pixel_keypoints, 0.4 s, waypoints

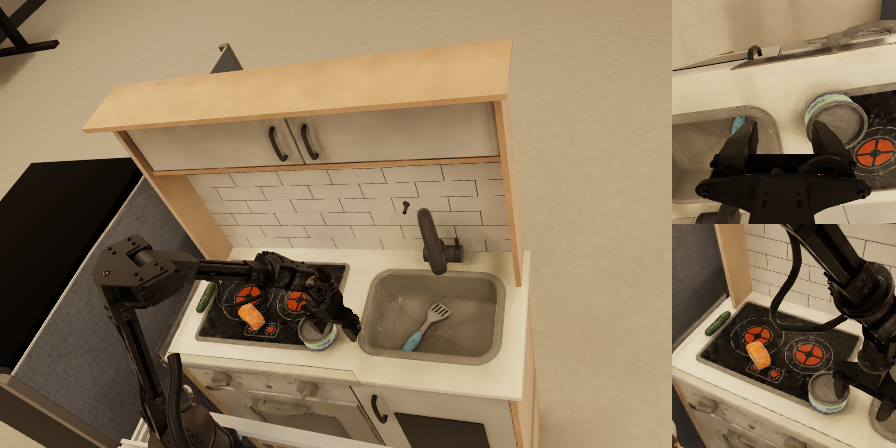R 3 174 959, 32 60 73, -87 -11 48, 56. Camera 916, -29 -65 -70

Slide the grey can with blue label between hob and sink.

R451610500500665503458657501
